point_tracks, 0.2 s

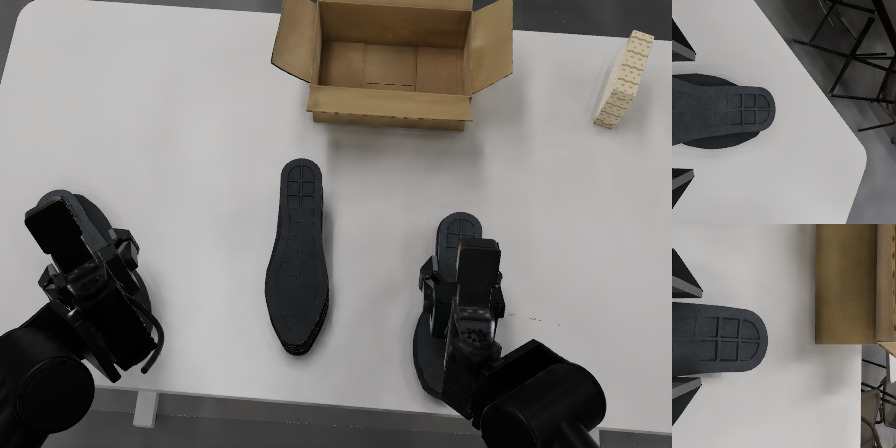R 162 59 1101, 6 -48 87, 100 6 -3, 60. L -313 40 1048, -39 -30 87, 84 -51 20, 79. Camera 1094, 0 -36 -93
0: (465.9, 322.5, 0.996)
1: (428.3, 267.0, 1.102)
2: (489.1, 271.0, 1.100)
10: (99.7, 290.8, 0.943)
11: (120.8, 235.4, 1.057)
12: (50.4, 276.1, 1.038)

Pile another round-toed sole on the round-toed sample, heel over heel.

0: (465.8, 322.6, 0.996)
1: (440.7, 267.8, 1.102)
2: (476.5, 270.2, 1.100)
10: (96.9, 287.4, 0.946)
11: (114.7, 232.6, 1.060)
12: (45.5, 276.8, 1.039)
